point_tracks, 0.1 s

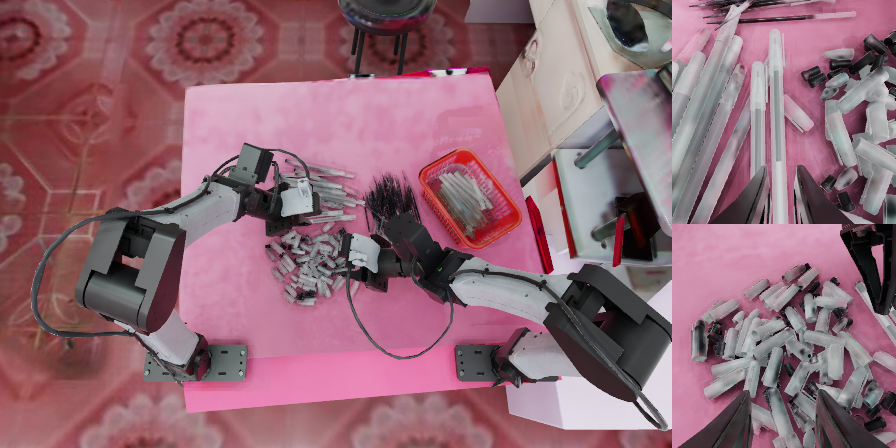R 17 84 818, -81 9 58, 13 -93 33, 37. L -67 -12 878, 64 21 74, 8 94 -33, 17. Camera 862, 1 -33 -94
0: (396.6, 262.9, 0.748)
1: (342.4, 278.5, 0.808)
2: (345.9, 251.6, 0.827)
10: (263.3, 205.0, 0.789)
11: (306.1, 226.3, 0.872)
12: (305.2, 210.6, 0.884)

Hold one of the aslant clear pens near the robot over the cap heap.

0: (396.6, 262.9, 0.748)
1: (342.4, 278.3, 0.808)
2: (345.9, 251.7, 0.827)
10: (266.2, 207.6, 0.801)
11: (307.5, 227.8, 0.885)
12: (306.3, 212.9, 0.897)
